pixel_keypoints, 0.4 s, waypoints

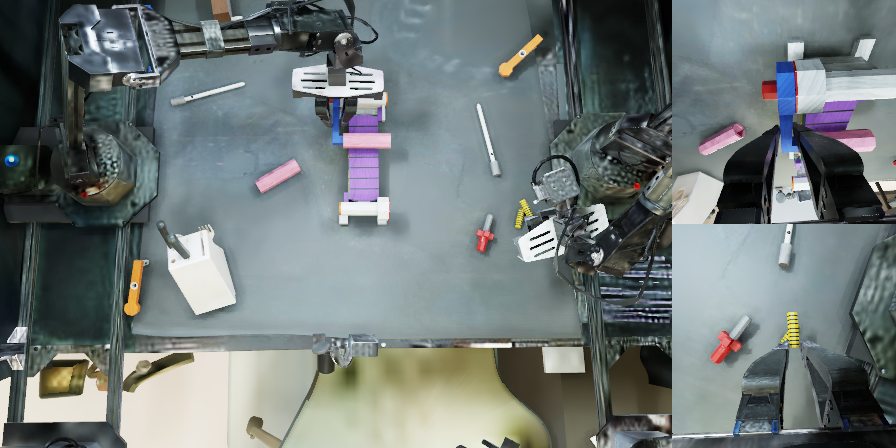R 350 -11 997, -17 -30 94, 93 -37 5, 10. L 0 -185 1019, 0 42 91, 100 1 -1, 11. Camera 1039, -1 -18 -98

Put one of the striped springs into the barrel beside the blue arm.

R690402504641403500647390501 L500284500506349500494349500
